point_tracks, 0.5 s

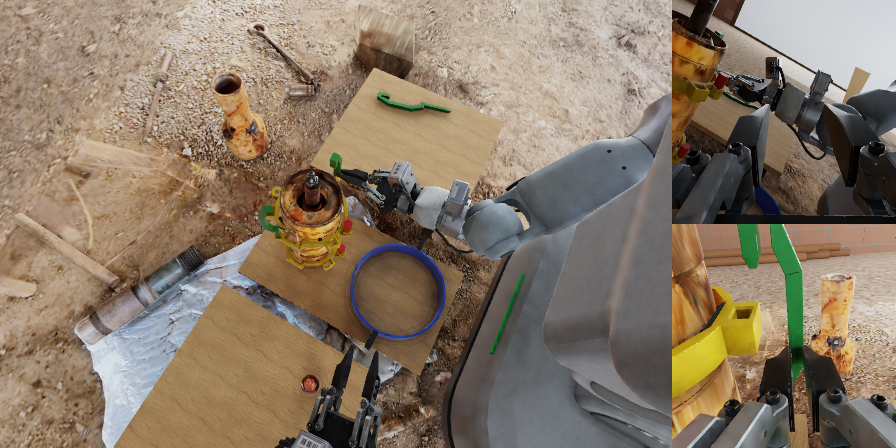R 11 -98 739, -88 -37 30, 46 -83 31, 8. L 36 180 516, 29 -91 30, 82 8 -56, 36. Camera 917, 0 -37 -93
0: (398.9, 195.0, 0.703)
1: (338.6, 179.5, 0.735)
2: (345.1, 168.0, 0.743)
10: (337.1, 452.1, 0.479)
11: (380.8, 362.1, 0.500)
12: (345.5, 350.8, 0.531)

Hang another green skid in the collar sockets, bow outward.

0: (396.3, 200.9, 0.707)
1: (337.5, 183.4, 0.741)
2: (342.1, 175.3, 0.747)
10: (336.8, 452.2, 0.479)
11: (380.6, 362.1, 0.500)
12: (345.4, 350.9, 0.531)
